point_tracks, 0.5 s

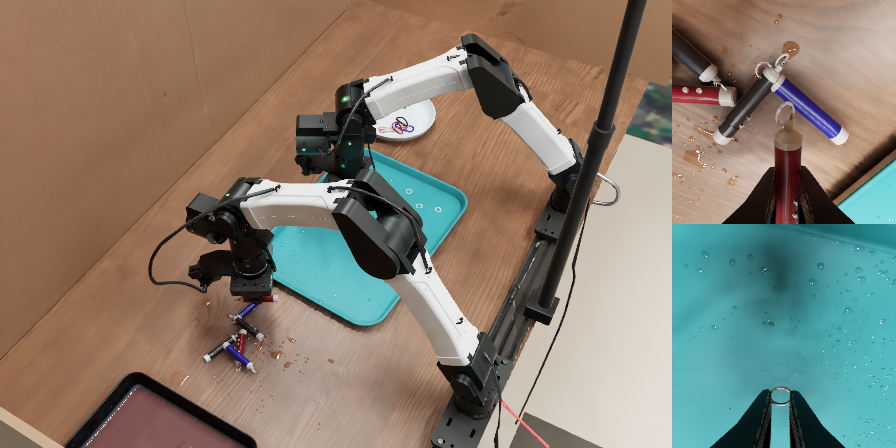R 20 -45 1454, -2 66 75, 39 -68 62, 12. L -141 130 1288, 2 66 75, 1 -75 66, 12. Camera 1120, 0 -66 -76
0: (347.9, 157.9, 1.364)
1: (343.1, 206.7, 1.445)
2: (349.1, 196.2, 1.464)
10: (249.4, 254.3, 1.198)
11: (257.8, 289.5, 1.298)
12: (256.4, 304.0, 1.277)

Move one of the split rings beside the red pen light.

0: (348.3, 169.7, 1.384)
1: (345.9, 215.9, 1.467)
2: (351.3, 207.3, 1.482)
10: (248.0, 242.7, 1.175)
11: (254.9, 279.9, 1.274)
12: (248.0, 290.4, 1.260)
